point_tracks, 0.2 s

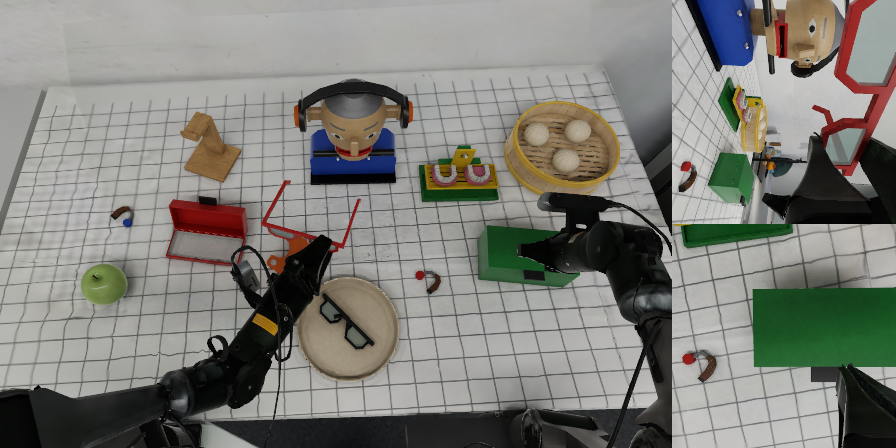R 361 55 760, 6 13 99, 99 8 -7, 0. L -21 39 684, 53 -74 42, 1 -49 -87, 31. Camera 857, -3 -44 -90
0: (582.2, 251.2, 0.641)
1: (541.8, 255.9, 0.761)
2: (553.8, 257.0, 0.759)
10: (276.6, 313.5, 0.633)
11: (321.7, 241.5, 0.662)
12: (322.4, 256.4, 0.707)

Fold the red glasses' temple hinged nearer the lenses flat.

0: (582.2, 251.2, 0.642)
1: (541.7, 255.9, 0.761)
2: (553.7, 257.0, 0.760)
10: (290.3, 320.9, 0.652)
11: (342.5, 258.1, 0.684)
12: (341.3, 270.9, 0.722)
